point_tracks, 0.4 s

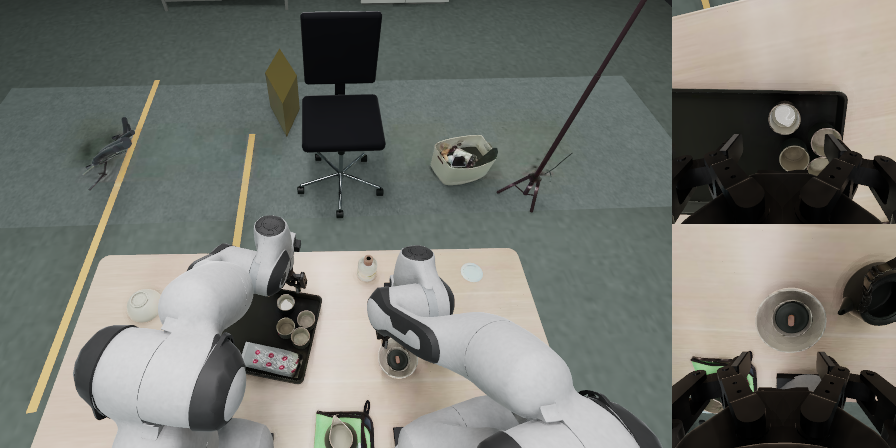R 173 324 1050, -2 80 60, 100 -2 6, 70. L -158 188 1151, -3 56 83, 99 16 -7, 85. Camera 1206, 1 -57 -82
0: (405.3, 314.0, 0.978)
1: (383.3, 343.6, 1.048)
2: (415.9, 342.4, 1.053)
10: (279.0, 268.0, 1.052)
11: (300.1, 289.9, 1.147)
12: (265.8, 284.0, 1.155)

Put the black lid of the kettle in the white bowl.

0: (407.7, 316.0, 0.978)
1: (383.9, 345.5, 1.049)
2: (422.3, 344.1, 1.051)
10: (279.0, 267.8, 1.055)
11: (300.6, 290.3, 1.148)
12: (266.6, 284.2, 1.159)
